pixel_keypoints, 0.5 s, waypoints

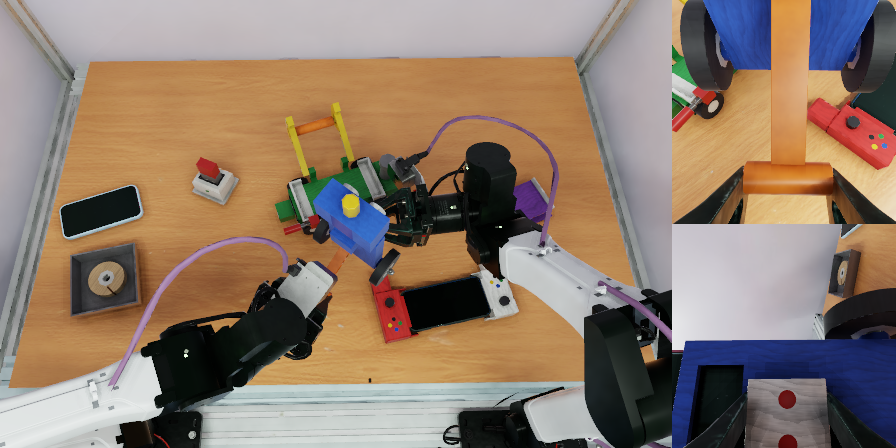R 44 -1 707, -99 12 3, 7 31 95, 36. L -31 103 717, 49 -33 80, 78 59 -23, 40. Camera 863, 1 -40 -92

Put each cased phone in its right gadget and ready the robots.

R611485501529491513530506498 L432665502493613500467584496
